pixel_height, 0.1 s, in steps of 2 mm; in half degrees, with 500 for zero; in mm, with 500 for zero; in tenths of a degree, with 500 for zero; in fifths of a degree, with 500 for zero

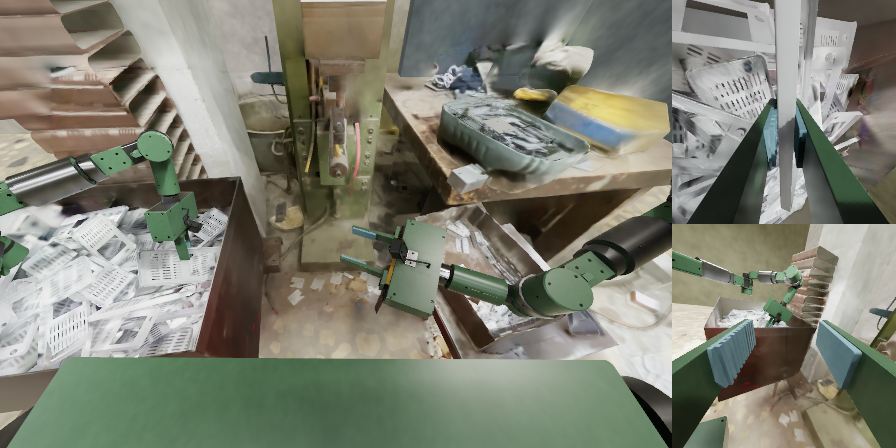R 31 352 242, -93 0 37, 36 -17 92, 57. L -408 523 334, -5 90 -43, 18 -42 -89, 11. Base. Head 0 50. Camera 1259, 0 77 64, 100 0 0

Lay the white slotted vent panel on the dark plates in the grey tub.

R353246453500500500499 L176249385500500500489 B500500500 E500499
